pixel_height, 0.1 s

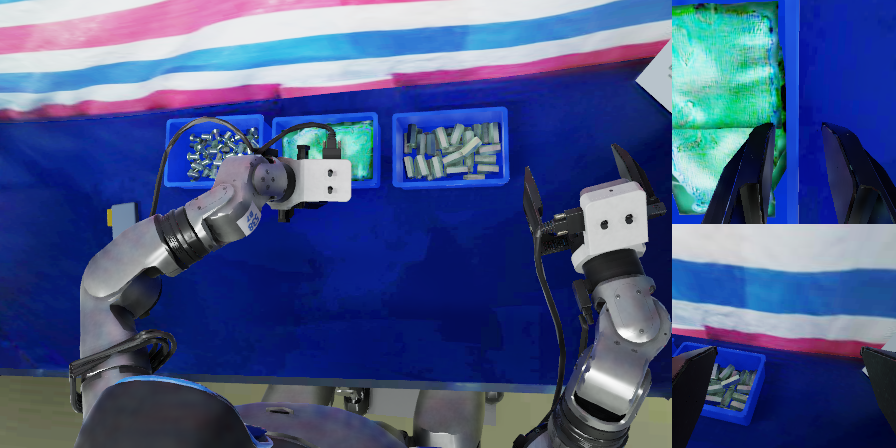R 77 680 135, -23 29 93, 97 5 23, 82. L -223 843 154, 28 96 9, -4 10 -99, 26. Camera 885, -24 96 12, 97 24 0

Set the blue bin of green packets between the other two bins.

R573166205500500500500 L321187054500500500499
